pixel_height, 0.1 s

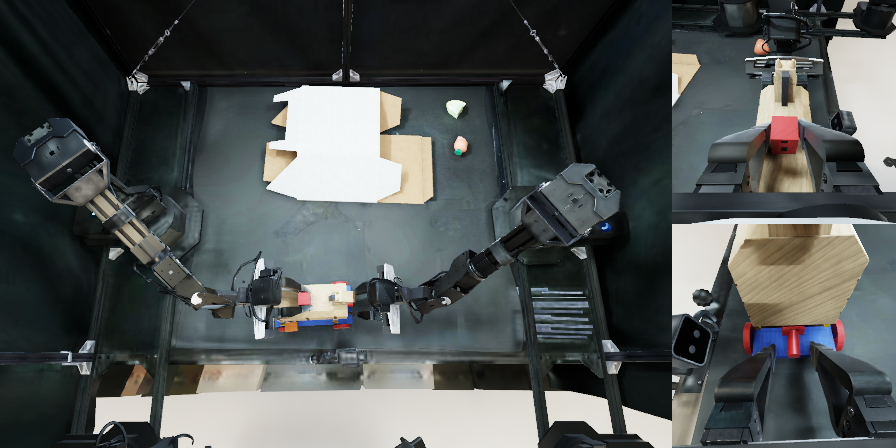R 36 983 114, -87 49 -5, -5 1 100, 32. L -63 866 112, 88 48 4, 6 -2 -100, 23. Camera 1022, 0 95 30, 100 0 0

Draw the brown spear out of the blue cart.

R350304040500500500495 L305299144502500502477
